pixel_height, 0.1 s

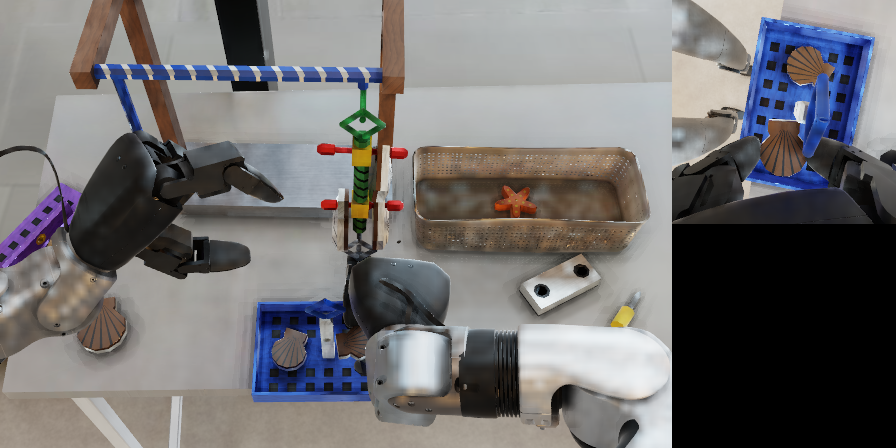R 9 655 298, -30 95 -8, -19 3 98, 31, tips -21 79 124, -19 118 116, -53 60 57. L -74 470 313, 84 50 18, 44 -84 31, 51, tips 5 51 129, 5 112 133, 42 40 58. Camera 702, -2 83 55, 100 2 0

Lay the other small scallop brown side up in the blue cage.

R369336048503501496469i500500500m500500500 L254223232500500500506t500501500
